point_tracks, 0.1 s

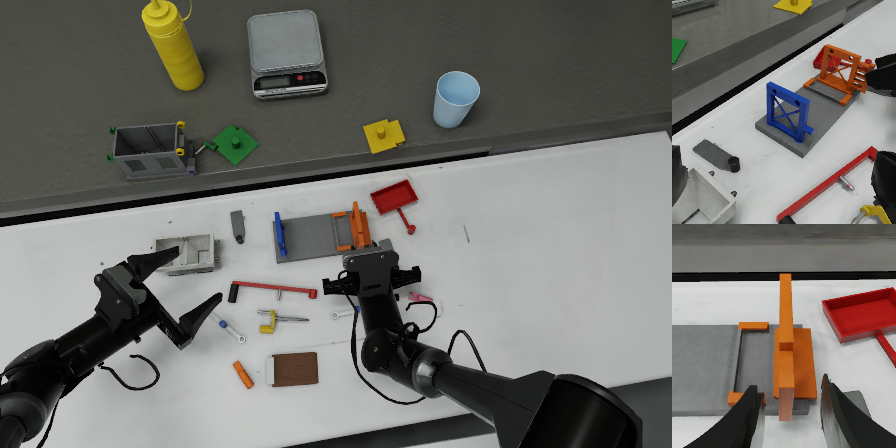R 51 50 770, -11 -58 80, 99 -13 4, 29. L -220 83 668, 66 -48 59, 71 65 -27, 98. Camera 794, 0 -38 -92
0: (377.6, 302.0, 0.674)
1: (351.2, 254.2, 0.769)
2: (378.5, 250.6, 0.771)
10: (117.3, 326.1, 0.598)
11: (216.3, 304.8, 0.652)
12: (168.4, 252.4, 0.684)

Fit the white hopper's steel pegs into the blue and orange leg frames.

0: (375.9, 297.2, 0.676)
1: (349.8, 249.0, 0.769)
2: (376.5, 245.8, 0.772)
10: (117.3, 325.9, 0.598)
11: (216.5, 305.0, 0.652)
12: (168.3, 252.1, 0.684)
